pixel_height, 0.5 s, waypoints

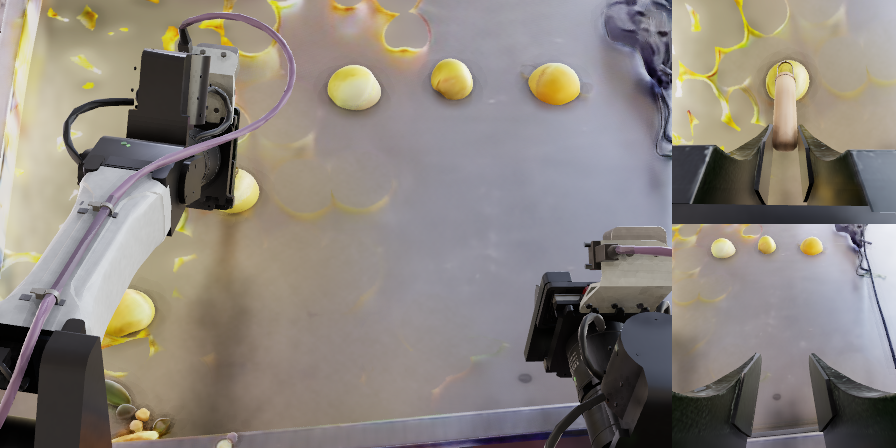R 225 704 415, -2 22 98, 100 0 2, 48. L -121 758 581, 11 70 70, 99 0 -15, 23. Camera 852, 1 82 57, 100 -2 0

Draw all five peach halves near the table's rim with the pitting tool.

R570294149500500500499 L189265092481500504477
